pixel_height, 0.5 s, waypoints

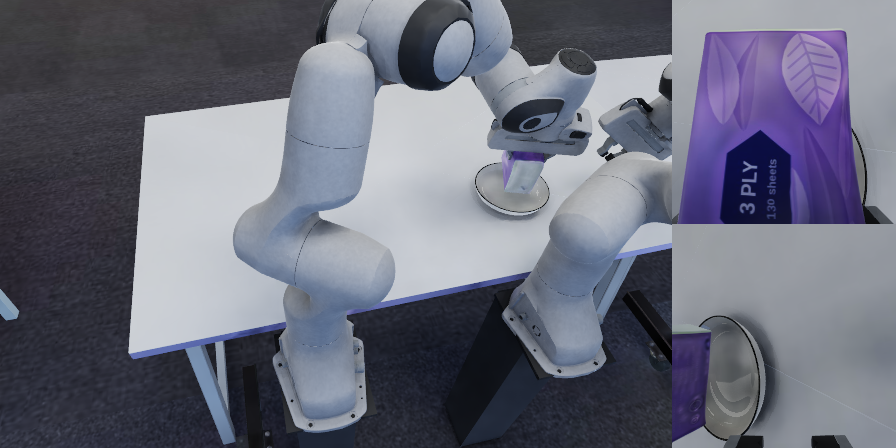R 641 697 843, -59 81 1, 81 59 0, 22. L 441 682 818, 6 97 25, 99 -2 -16, 53. Camera 827, 0 75 67, 100 0 0

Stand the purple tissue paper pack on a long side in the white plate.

R608155130499500500501 L523168117501499501459
